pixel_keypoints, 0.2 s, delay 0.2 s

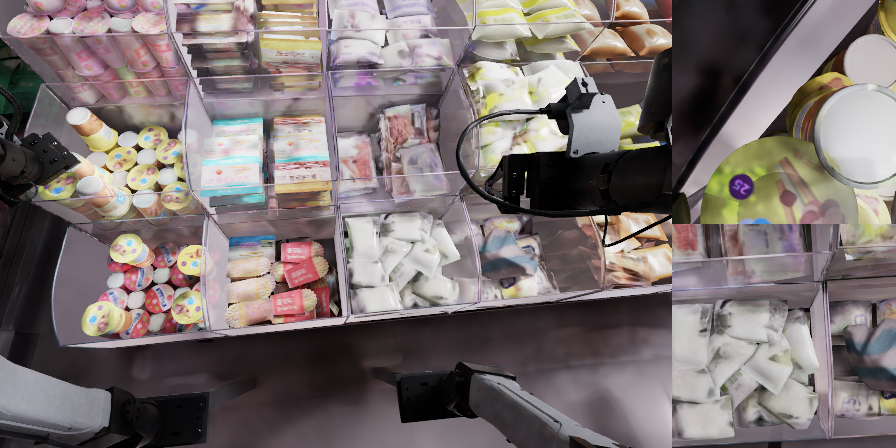R 258 -53 415, -8 -10 99, 100 -4 8, 98. L -542 -91 577, -39 2 92, 67 -68 30, 79. Camera 705, 4 -40 -92

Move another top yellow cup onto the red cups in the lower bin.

R776437500648443500731439500 L191420543248418535202462537
